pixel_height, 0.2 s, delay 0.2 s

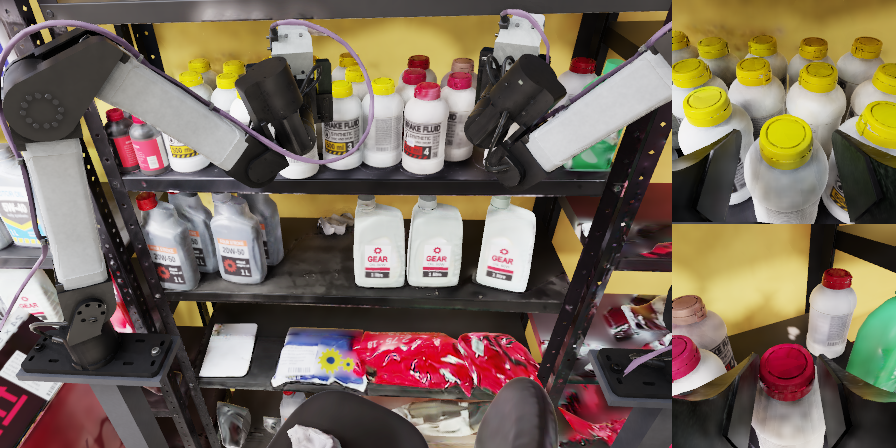R 287 291 762, 49 -17 85, 87 1 -50, 47. L -89 299 784, -11 -13 99, 99 1 11, 76. Camera 450, -2 59 80, 100 4 0

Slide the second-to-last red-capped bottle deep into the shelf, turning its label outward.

R515090154499491497528 L292092155500521503501
